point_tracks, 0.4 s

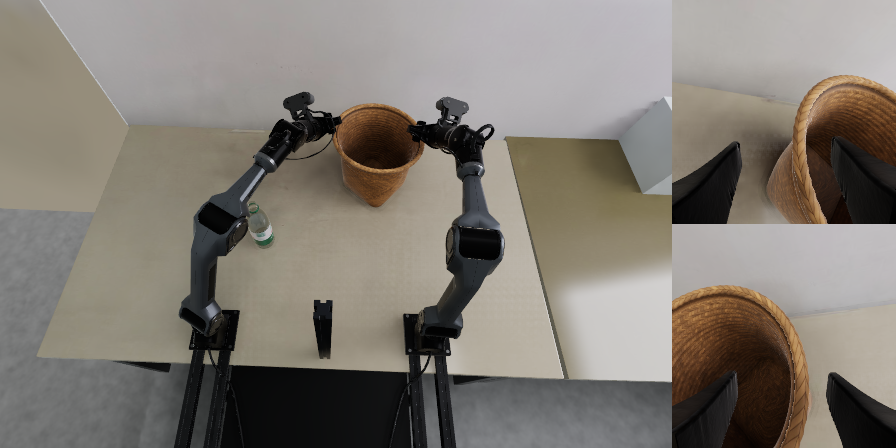R 253 -258 1007, -21 -32 93, 95 17 27, 62. L -41 -286 1024, 31 -37 88, 90 -18 -40, 64. Camera 1050, 2 -46 -89
0: (445.6, 137.2, 0.896)
1: (412.0, 129.9, 0.996)
2: (437.4, 137.0, 1.019)
10: (305.9, 130.9, 0.919)
11: (335.0, 121.0, 1.007)
12: (309.2, 129.3, 1.040)

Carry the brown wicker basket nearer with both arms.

0: (451.0, 134.9, 0.906)
1: (416.9, 129.7, 1.007)
2: (441.1, 136.7, 1.030)
10: (312.3, 132.3, 0.933)
11: (340.4, 122.8, 1.022)
12: (315.3, 131.2, 1.055)
